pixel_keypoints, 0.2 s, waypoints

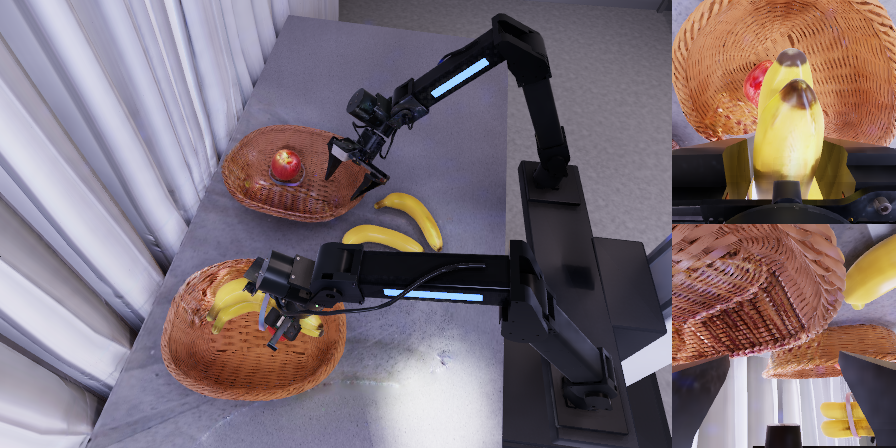R 12 -88 1088, -55 81 21, 68 58 -45, 83. L -89 159 850, -36 35 86, -49 72 -50, 38. Camera 958, 0 -56 -83

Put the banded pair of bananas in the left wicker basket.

R530374502485414513512456507 L453629514433652526440639503
